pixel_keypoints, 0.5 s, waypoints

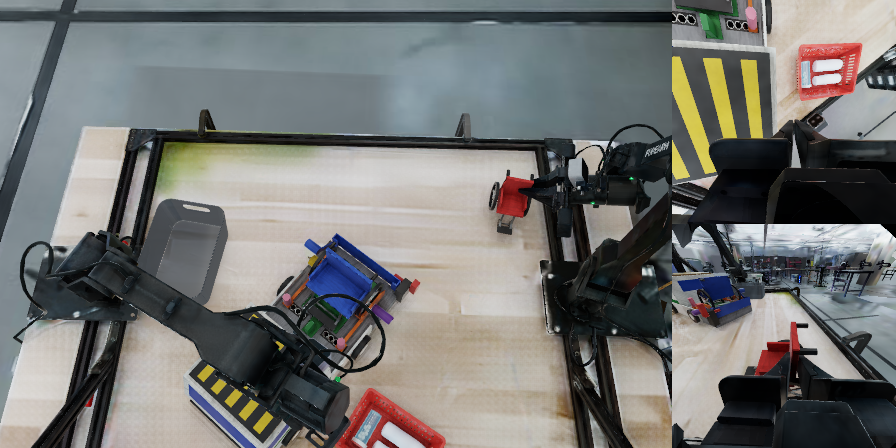R 374 -70 1047, -93 -5 37, 22 -88 42, 7. L -50 279 788, 21 56 80, 75 44 -50, 1. Camera 1013, -1 -42 -91

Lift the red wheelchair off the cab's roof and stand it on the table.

R750456514684459516684447513 L441740521469781520460771517
